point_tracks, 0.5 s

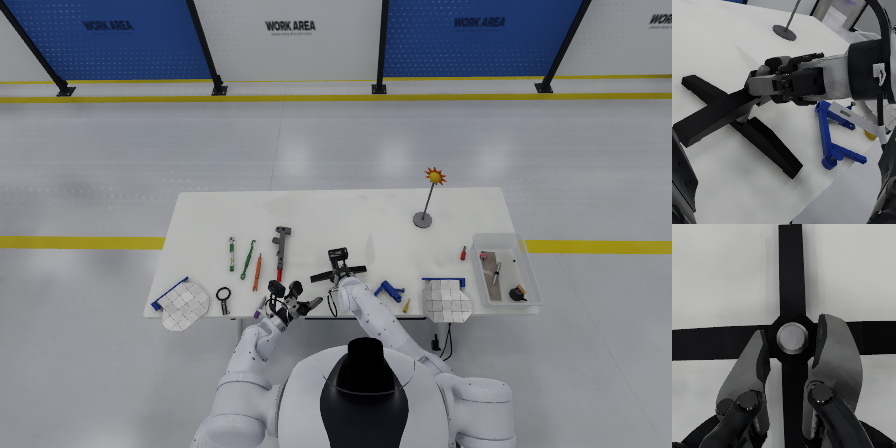R 14 175 1382, -22 -22 95, 97 -16 19, 30. L -84 226 1275, 68 -64 36, 63 27 -72, 118. Camera 1335, -3 -55 -84
0: (347.7, 282.6, 1.268)
1: (333.2, 272.0, 1.377)
2: (346.0, 269.6, 1.386)
10: (286.4, 314.4, 1.232)
11: (324.0, 297.7, 1.225)
12: (300.5, 281.6, 1.325)

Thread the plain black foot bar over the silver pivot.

0: (348.1, 282.3, 1.264)
1: (337.1, 271.9, 1.376)
2: (342.3, 271.0, 1.380)
10: (286.6, 314.4, 1.231)
11: (324.2, 297.7, 1.224)
12: (300.7, 281.5, 1.325)
